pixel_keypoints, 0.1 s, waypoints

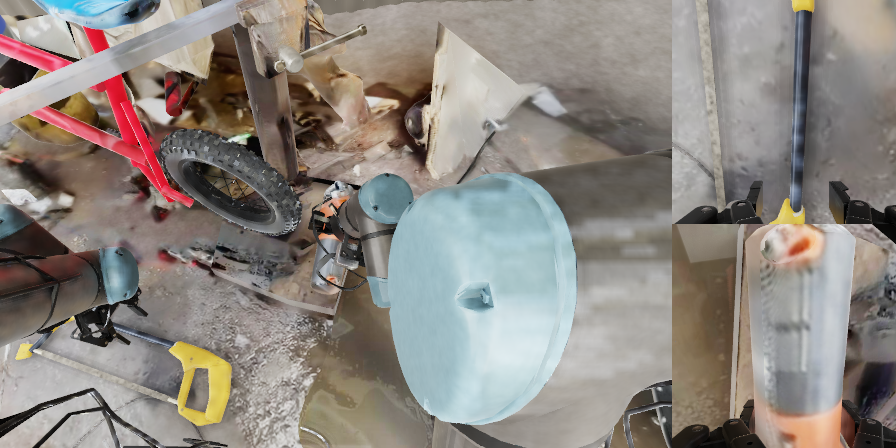R -5 25 867, -27 20 94, -93 -30 -20, 67. L -402 203 783, 28 65 70, 27 -76 59, 56. Camera 850, -1 -50 -87

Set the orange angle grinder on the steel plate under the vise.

R514500497521527499475506495 L255605500310625502286682498
